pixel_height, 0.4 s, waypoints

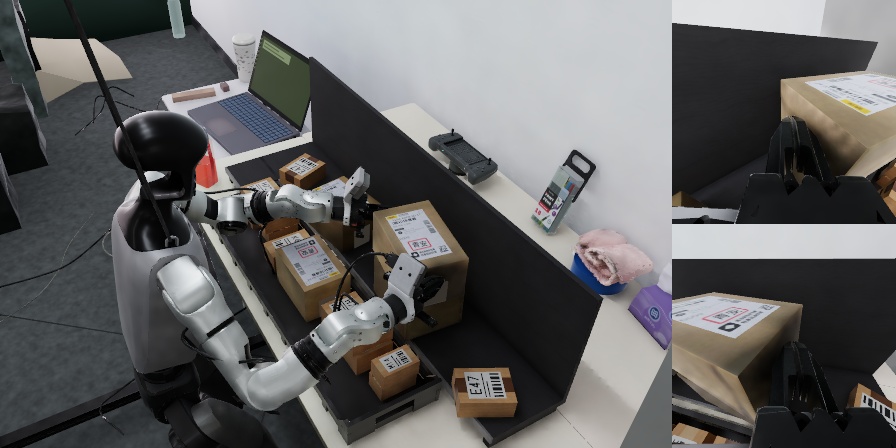R 170 786 793, 75 7 65, 65 0 -76, 0. L 113 786 979, 99 7 -11, -11 0 -99, 0. Camera 994, -1 64 77, 100 1 0

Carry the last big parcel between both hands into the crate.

R436270226501494500500 L398210228500505500500
